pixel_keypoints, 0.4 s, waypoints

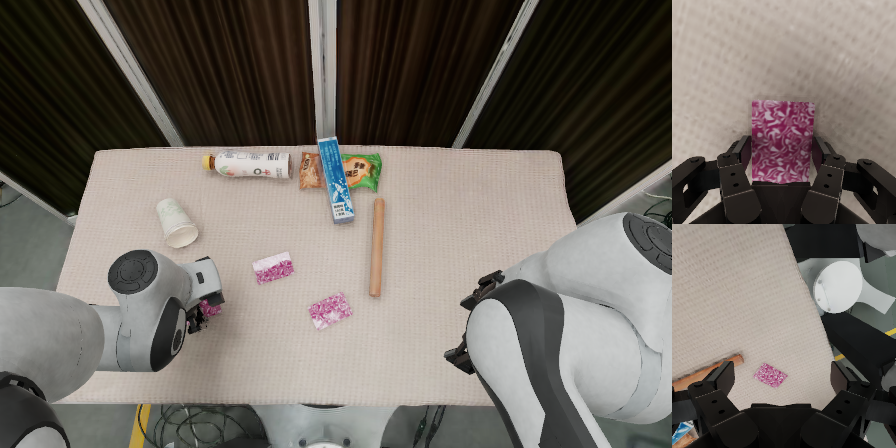R 191 164 631, -27 45 85, -43 74 -52, 85. L -301 180 894, -3 34 94, 38 87 -30, 55. Camera 914, 1 -39 -92

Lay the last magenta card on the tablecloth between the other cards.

R648626556608632538577693520 L344608488367645491359602488
